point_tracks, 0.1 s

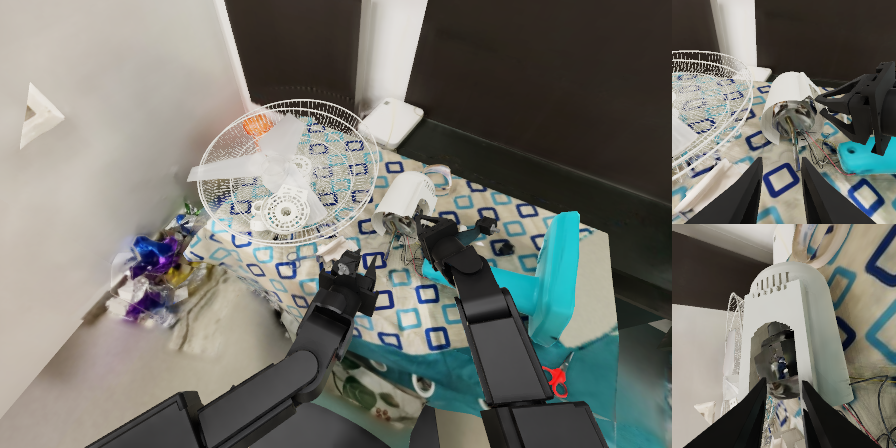R 185 -1 640, -26 -53 81, 39 71 59, 26. L 55 63 556, 43 -63 65, 90 34 -28, 29. Base. Camera 655, 0 -50 -87
0: (454.4, 258.4, 0.543)
1: (419.7, 215.7, 0.627)
2: (424.4, 230.8, 0.653)
10: (337.8, 310.5, 0.478)
11: (378.0, 262.9, 0.549)
12: (353.5, 253.2, 0.563)
base: (0.000, 0.000, 0.000)

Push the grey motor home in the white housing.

0: (460.0, 260.5, 0.528)
1: (423.6, 216.0, 0.611)
2: (428.3, 231.4, 0.638)
10: (327.3, 316.9, 0.457)
11: (370.9, 266.6, 0.527)
12: (345.1, 256.2, 0.542)
